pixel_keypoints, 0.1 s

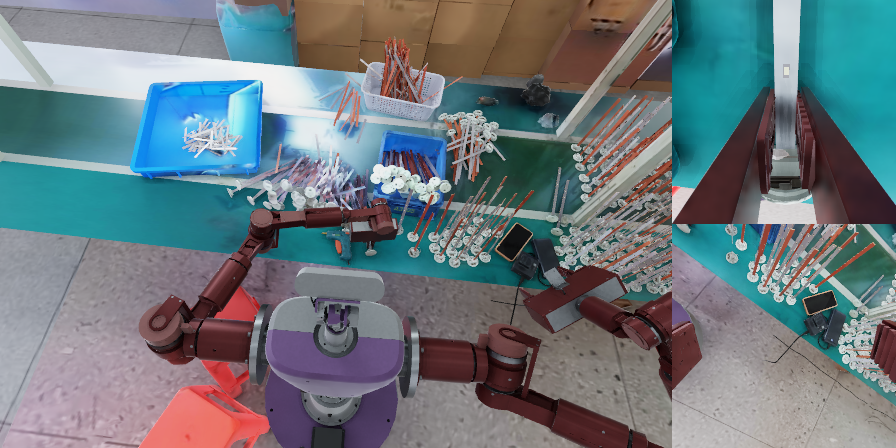R 484 137 894, 3 -12 99, 85 -52 -8, 92. L 128 78 1445, -2 47 88, 100 -6 5, 9. Camera 1329, 2 -47 -88

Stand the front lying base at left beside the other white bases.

R736611500684605500727569500 L537512497536533497532534497
